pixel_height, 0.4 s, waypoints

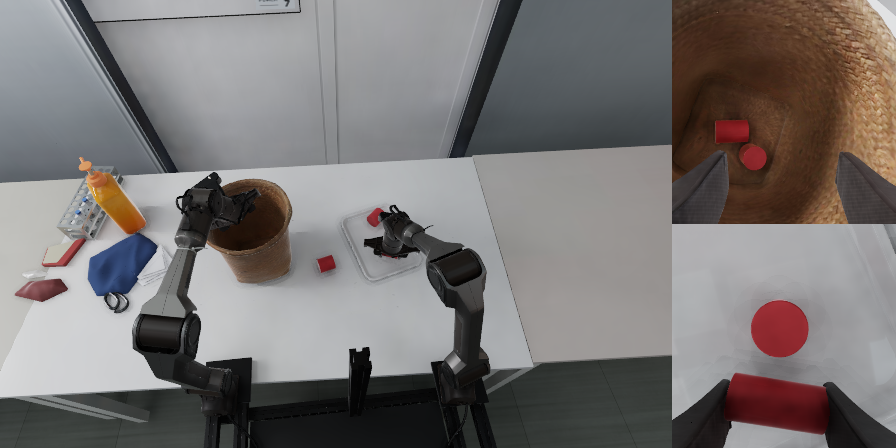R 144 1017 573, 3 98 17, 99 -1 -16, 51. L -271 784 569, 6 87 50, 83 -32 45, 61. Camera 1057, -2 83 56, 100 3 0

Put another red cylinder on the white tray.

R389257023499500501459 L241213272500500500501
